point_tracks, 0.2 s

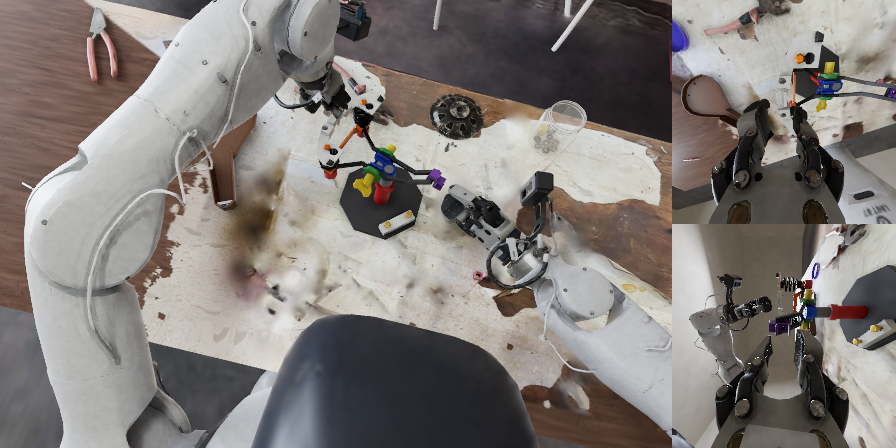R 202 -52 707, -67 -69 29, 6 33 94, 30. L -10 -204 706, 19 15 97, 82 53 -24, 29. Camera 868, 0 -32 -95
0: (506.8, 242.9, 0.673)
1: (455.6, 188.2, 0.684)
2: (449.5, 199.9, 0.731)
10: (313.5, 70.0, 0.590)
11: (341.9, 112.6, 0.700)
12: (318.8, 99.6, 0.712)

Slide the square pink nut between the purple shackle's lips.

0: (510.5, 246.3, 0.669)
1: (458.7, 191.5, 0.680)
2: (452.3, 203.1, 0.727)
10: (313.4, 70.1, 0.590)
11: (341.9, 112.6, 0.700)
12: (318.7, 99.6, 0.712)
